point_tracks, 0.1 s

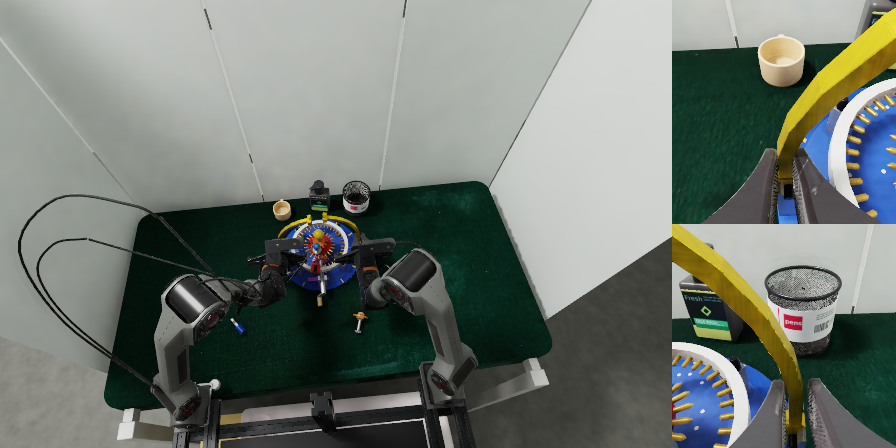R 69 40 1092, -12 -66 74, 99 -12 5, 12. L -166 64 1087, -7 -46 88, 100 -6 5, 8. Camera 1051, -1 -53 -85
0: (366.5, 267.8, 1.002)
1: (353.8, 238.1, 1.091)
2: (364.7, 236.8, 1.092)
10: (276.3, 269.3, 0.981)
11: (284.1, 245.6, 1.087)
12: (274.5, 246.2, 1.086)

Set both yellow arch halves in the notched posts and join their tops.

0: (366.4, 266.8, 1.001)
1: (354.1, 237.7, 1.091)
2: (364.3, 236.5, 1.093)
10: (276.3, 269.3, 0.980)
11: (282.8, 245.7, 1.087)
12: (275.9, 246.2, 1.086)
